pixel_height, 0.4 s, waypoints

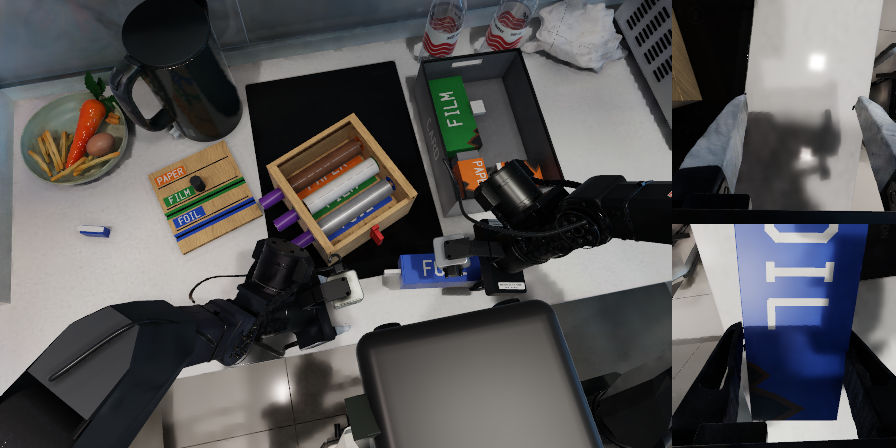R 220 656 130, -20 98 -5, -4 5 100, 46. L 3 692 77, 56 82 15, 30 -3 -95, 61. Camera 743, 0 96 29, 100 0 0

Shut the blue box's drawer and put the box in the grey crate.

R532221167501553492454 L279309067478461530501
